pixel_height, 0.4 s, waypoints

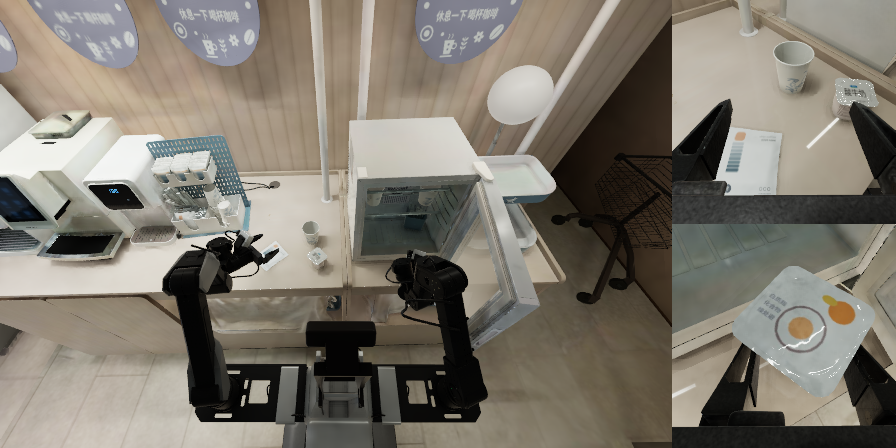R 290 900 535, 40 47 79, 90 -2 -44, 56. L -260 798 570, 64 26 72, 75 0 -66, 90. Camera 965, -1 77 64, 100 2 0

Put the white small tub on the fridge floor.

R405249110503483502478 L268243167500500500501
